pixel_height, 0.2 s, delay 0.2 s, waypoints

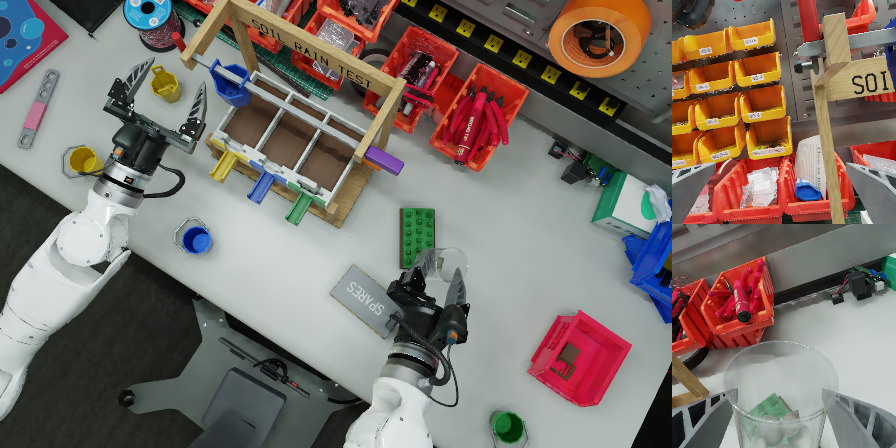R 172 776 67, 38 40 84, 79 34 -52, 53. L -251 709 363, 47 -18 87, 88 16 -44, 81. Camera 921, 0 98 18, 100 0 0

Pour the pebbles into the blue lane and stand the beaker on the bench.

R377242198510499522487
